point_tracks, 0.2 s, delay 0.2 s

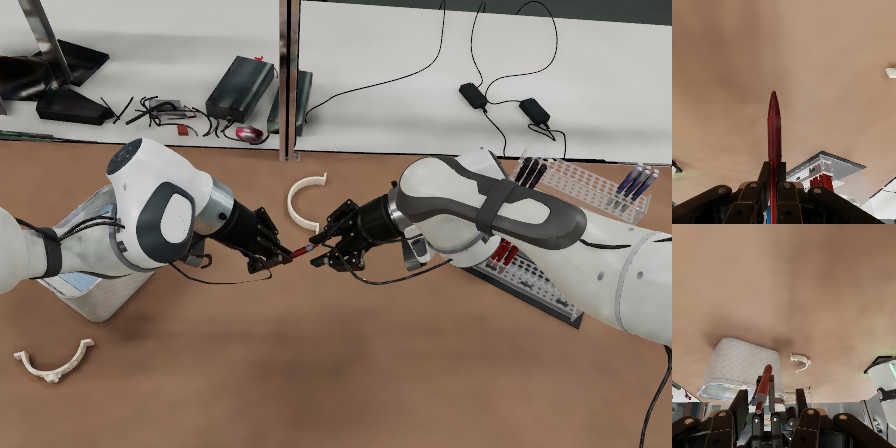R -34 50 935, -80 39 45, 8 81 -58, 44. L -96 60 963, 57 43 70, -6 -83 56, 8. Camera 1097, 9 -57 -82
0: (372.5, 225.4, 0.881)
1: (316.4, 236.9, 0.954)
2: (318.3, 266.6, 0.917)
10: (239.4, 228.6, 0.879)
11: (284.4, 249.6, 0.971)
12: (284.5, 262.7, 0.955)

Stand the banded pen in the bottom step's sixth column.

0: (370.3, 223.6, 0.889)
1: (314.0, 233.1, 0.961)
2: (315.4, 262.9, 0.925)
10: (238.9, 228.3, 0.881)
11: (283.9, 251.2, 0.970)
12: (284.0, 260.5, 0.959)
